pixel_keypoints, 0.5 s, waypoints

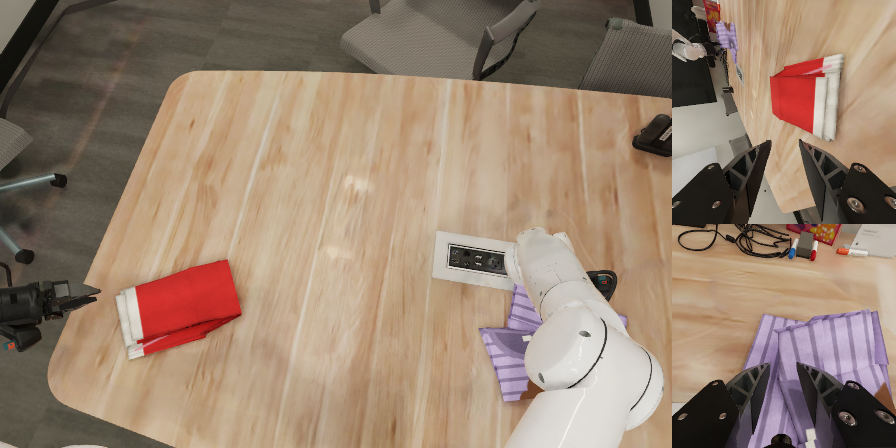R 488 184 1006, 59 49 64, -12 84 -53, 33. L -477 137 975, 75 -5 66, -55 52 65, 33. Camera 1054, 0 -46 -89

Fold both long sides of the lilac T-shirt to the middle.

R728609511743627509747659513 L185619500254615502260595498
